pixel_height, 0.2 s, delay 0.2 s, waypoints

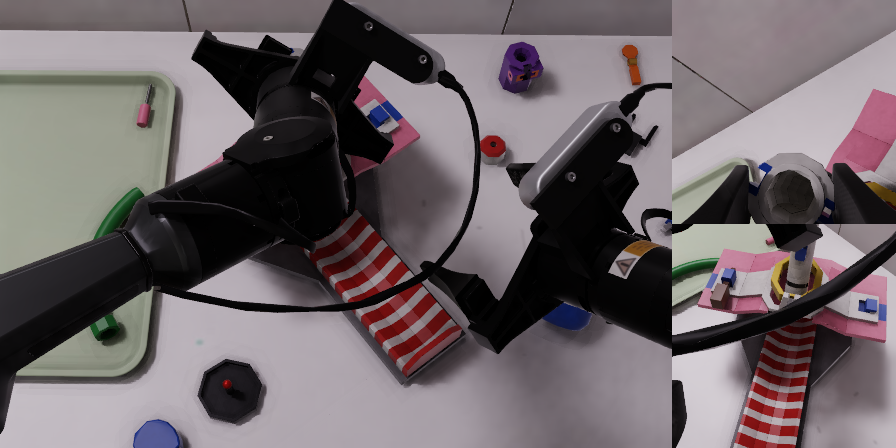R 104 601 284, -57 59 57, 66 -7 74, 98. L -42 597 427, -5 60 80, 84 46 -29, 34. Camera 864, -1 90 43, 100 1 0

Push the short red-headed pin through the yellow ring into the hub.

R485226262501500500501 L298081253495500495490
